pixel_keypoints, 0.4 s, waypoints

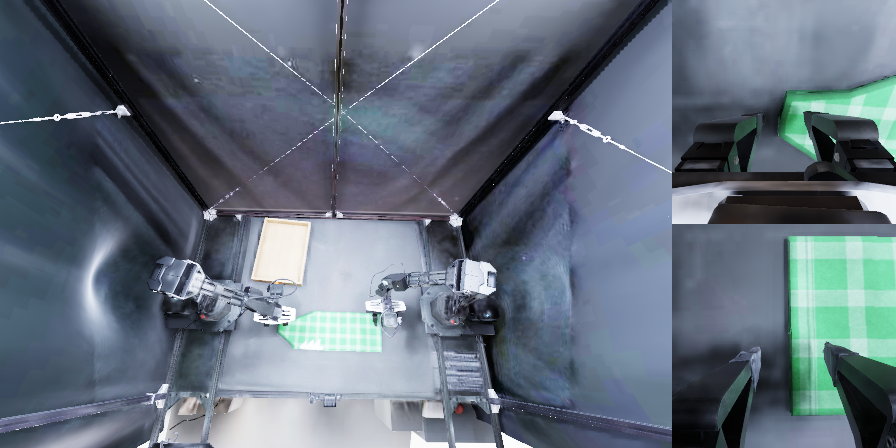R 185 400 1156, -4 88 47, -100 -3 -4, 42. L -228 388 1153, -2 46 89, 100 0 3, 37. Camera 1245, 3 -44 -90

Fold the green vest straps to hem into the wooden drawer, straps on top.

R549615513555649512536649512 L437639512450646511434647511
